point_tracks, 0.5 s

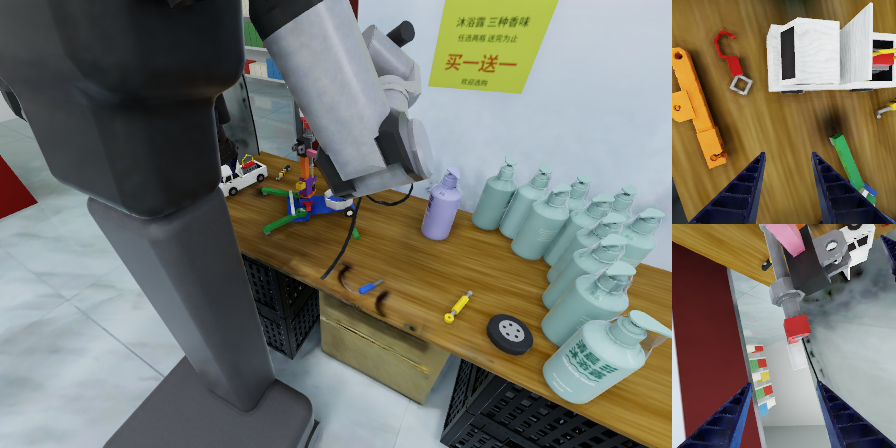R -48 -319 781, -49 -1 87, -87 11 -48, 59. L -336 -148 896, -8 44 89, 64 -66 38, 42. Camera 585, 1 -77 -64
0: (340.6, 87.6, 0.677)
1: (331.1, 106.5, 0.801)
2: (304.6, 103.8, 0.762)
10: (215.8, 149.9, 0.788)
11: (234.9, 169.9, 0.908)
12: (219.0, 182.0, 0.884)

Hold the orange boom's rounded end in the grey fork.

0: (340.7, 86.5, 0.677)
1: (331.5, 105.4, 0.801)
2: (304.6, 102.7, 0.762)
10: (214.0, 178.4, 0.799)
11: (216.2, 198.5, 0.907)
12: (201.1, 209.2, 0.865)
